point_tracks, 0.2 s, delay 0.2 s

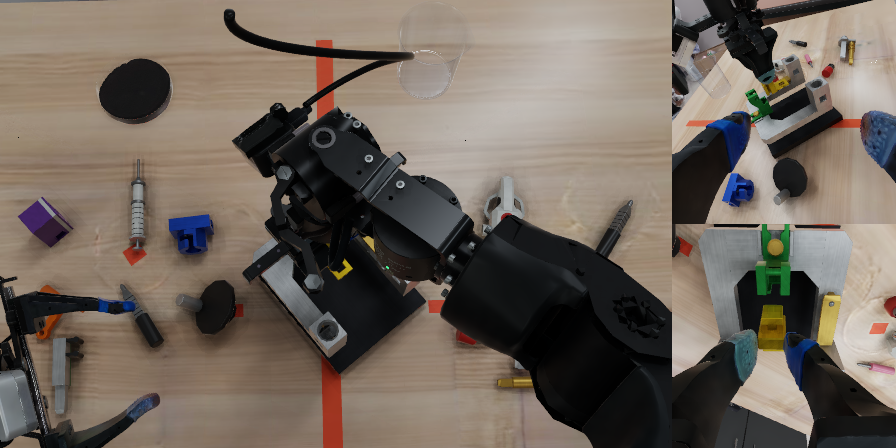R -9 18 719, -1 30 95, 77 -60 20, 18. L -156 103 617, 94 -24 24, 25 97 1, 69. Camera 816, 0 -30 -95
0: (326.6, 201.6, 0.605)
1: (310.5, 255.9, 0.716)
2: (341.9, 231.4, 0.723)
10: (-16.7, 397.6, 0.588)
11: (155.0, 406.7, 0.617)
12: (127.3, 299.4, 0.616)

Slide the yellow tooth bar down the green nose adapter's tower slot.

0: (320.1, 195.6, 0.607)
1: (312.2, 244.5, 0.720)
2: (328.9, 231.5, 0.724)
10: (-16.5, 397.9, 0.588)
11: (155.3, 407.8, 0.617)
12: (127.1, 298.7, 0.616)
